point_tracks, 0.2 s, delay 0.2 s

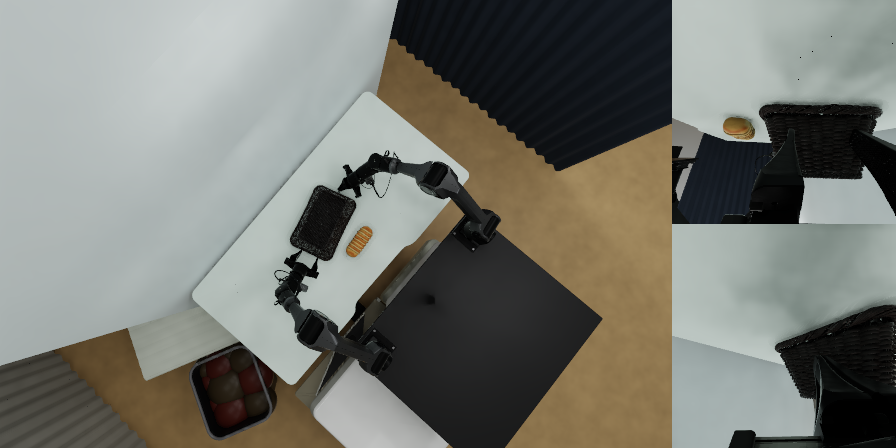R 22 -149 1383, -63 37 68, 37 92 -15, 0. L -116 138 1351, 30 -53 79, -90 -42 6, 67. Camera 1414, 0 -13 -99
0: (360.6, 175.5, 1.302)
1: (340.4, 186.7, 1.385)
2: (342.2, 190.9, 1.382)
10: (296.4, 276.4, 1.256)
11: (298.6, 252.9, 1.354)
12: (317.6, 262.0, 1.348)

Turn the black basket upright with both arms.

10: (295.6, 275.5, 1.252)
11: (298.1, 251.4, 1.348)
12: (316.8, 260.6, 1.343)
